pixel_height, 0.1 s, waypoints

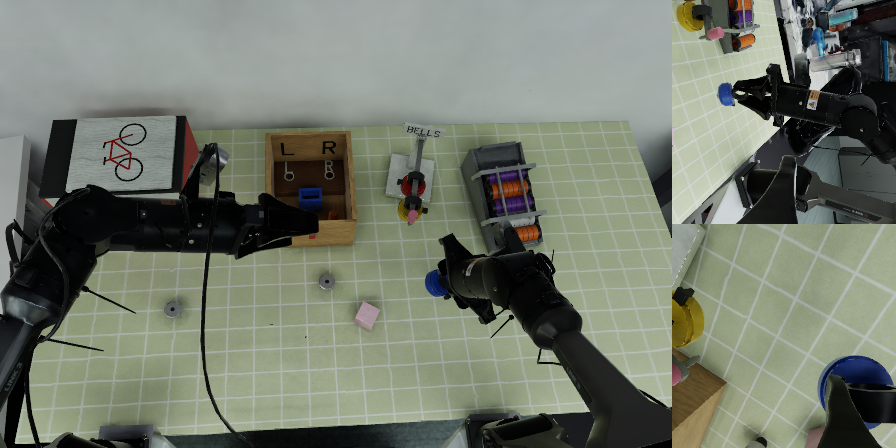R 222 796 267, -11 95 30, 46 31 -83, 30. L -28 551 244, 91 38 15, 40 -90 -18, 76. Camera 909, 4 91 42, 100 -4 0

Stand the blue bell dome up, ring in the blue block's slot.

R419267166512494533489 L280221419513499470500
